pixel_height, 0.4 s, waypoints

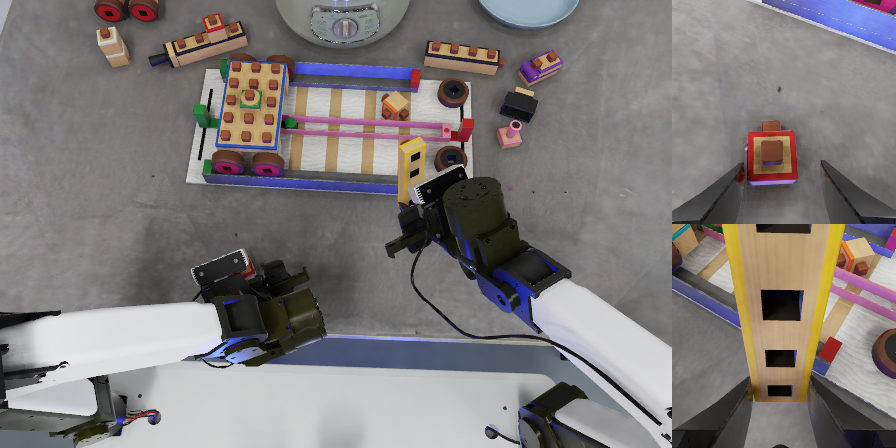R 104 695 294, -38 67 64, 88 5 48, 31. L -135 754 205, -21 74 64, 93 -6 37, 43. Camera 795, -1 94 35, 100 1 0

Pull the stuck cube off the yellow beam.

R448233086449516486469 L244283059500498502501
